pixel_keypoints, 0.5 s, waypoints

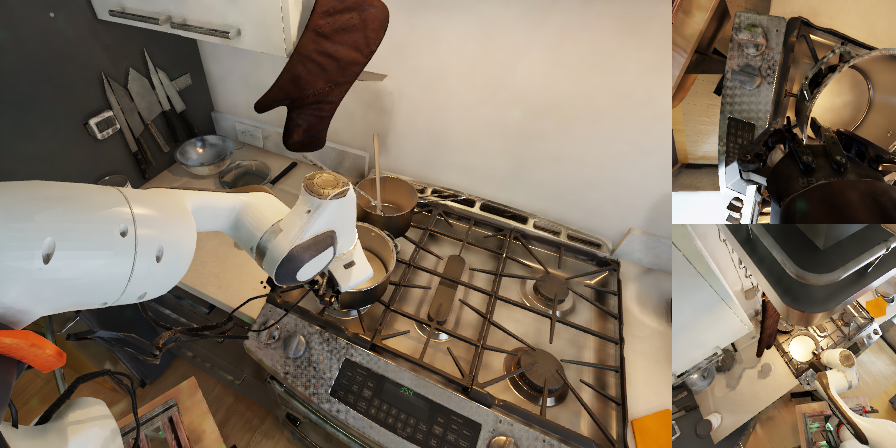R 3 154 800, 5 62 78, 28 -76 59, 40. Camera 788, -1 -71 -70

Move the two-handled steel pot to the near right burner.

R500562515499621516506589510
